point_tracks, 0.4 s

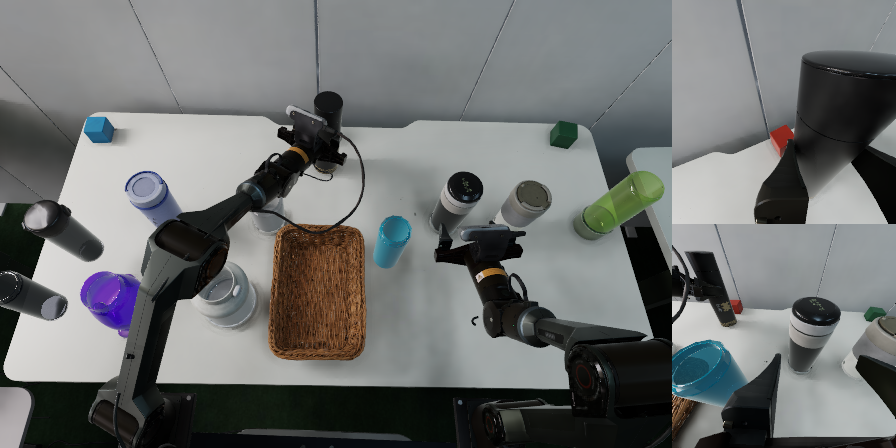R 269 10 845, -6 -64 76, 100 -4 4, 95. L -25 -214 962, 42 -56 71, 88 43 -18, 63. Camera 923, 2 -42 -91
0: (487.3, 271.8, 0.753)
1: (439.9, 230.0, 0.843)
2: (495.2, 227.8, 0.847)
10: (300.6, 155.2, 0.877)
11: (341.2, 139.3, 0.955)
12: (309.7, 125.2, 0.969)

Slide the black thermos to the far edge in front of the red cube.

0: (487.3, 271.8, 0.754)
1: (439.7, 230.1, 0.843)
2: (495.3, 227.8, 0.848)
10: (299.5, 151.3, 0.879)
11: (331.6, 129.1, 0.957)
12: (315.3, 122.5, 0.964)
